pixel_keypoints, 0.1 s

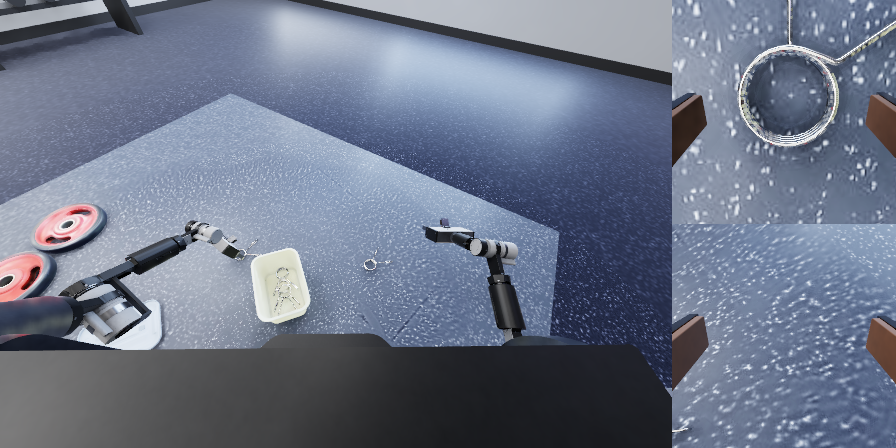R 421 17 984, -5 -19 98, 100 1 5, 74. L -478 132 1090, 13 40 91, 80 50 -33, 74. Base. Camera 1028, 3 -58 -81

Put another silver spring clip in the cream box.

R612516500 L386530503 B500500500
